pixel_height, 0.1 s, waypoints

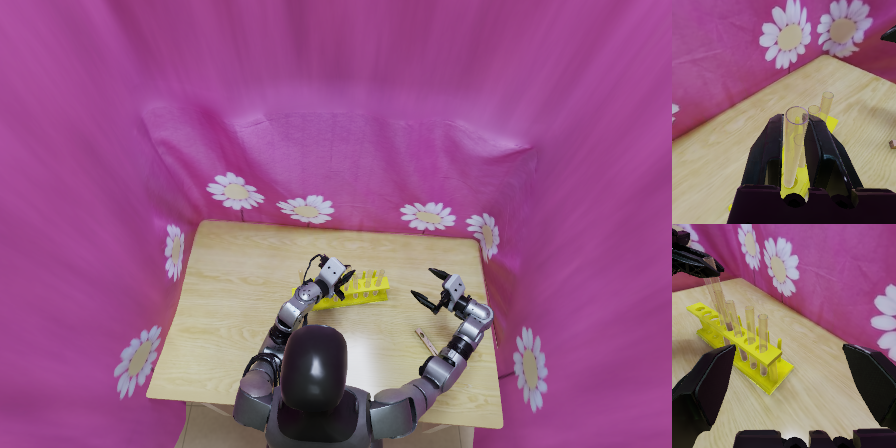R 255 979 437, -74 19 65, 66 2 75, 82. L 52 968 467, 71 32 63, 66 2 -75, 14. Camera 1172, 1 84 54, 100 -1 0

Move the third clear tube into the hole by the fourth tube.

R423282193499500500500 L349278153498501501486
